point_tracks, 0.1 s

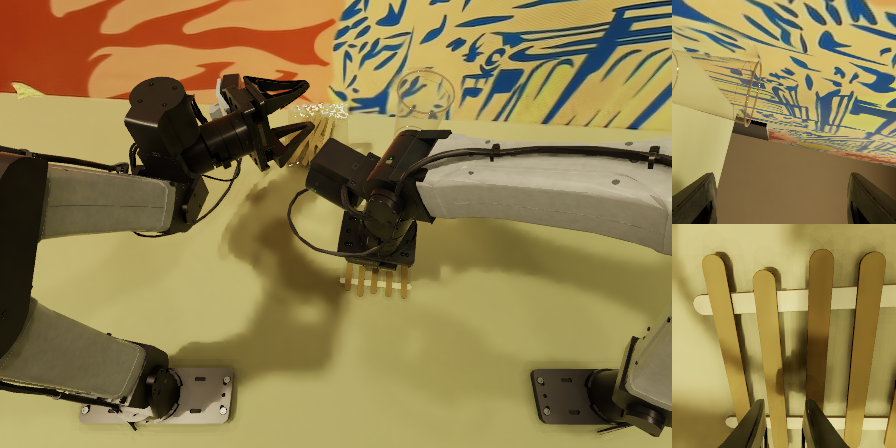R 50 54 589, -8 43 90, 98 18 0, 19. L -48 -161 534, 84 -45 29, -5 -61 -79, 64. Camera 587, 1 -43 -90
0: (382.9, 226.1, 0.481)
1: (355.7, 256.5, 0.589)
2: (380.9, 261.2, 0.589)
10: (221.7, 141.9, 0.499)
11: (297.7, 81.4, 0.501)
12: (305.1, 132.6, 0.567)

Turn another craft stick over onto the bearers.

0: (386.4, 232.2, 0.487)
1: (363.2, 261.2, 0.596)
2: (387.6, 264.8, 0.595)
10: (220.8, 142.3, 0.494)
11: (298.7, 82.2, 0.494)
12: (306.0, 133.5, 0.561)
